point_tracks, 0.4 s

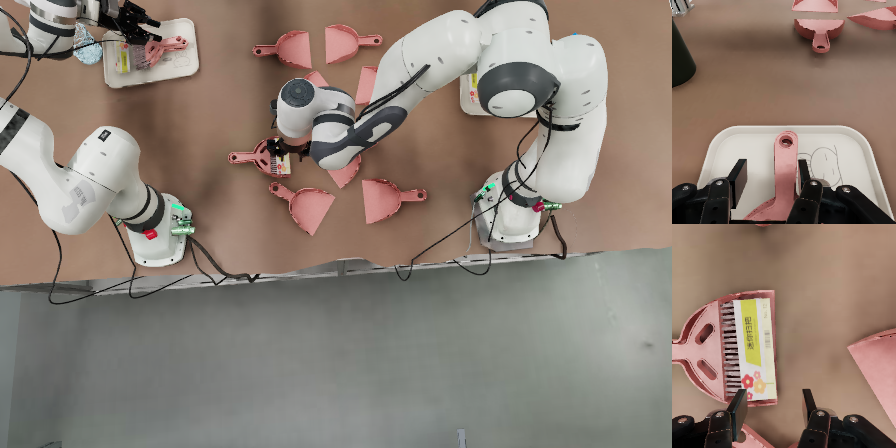R -133 -198 1159, -15 22 96, 99 -2 16, 51. L -570 -614 1243, 73 -1 68, 19 96 -19, 48. Camera 1161, -1 -22 -98
0: (293.0, 140.1, 1.043)
1: (279.2, 157.4, 1.153)
2: (303.3, 157.4, 1.164)
10: (115.0, 17.9, 1.161)
11: (158.2, 40.6, 1.236)
12: (156.0, 22.0, 1.249)

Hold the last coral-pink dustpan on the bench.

0: (292.4, 140.2, 1.045)
1: (279.0, 157.5, 1.155)
2: (302.9, 157.5, 1.166)
10: (107.0, 8.5, 1.117)
11: (152.3, 32.9, 1.191)
12: (150.3, 14.2, 1.206)
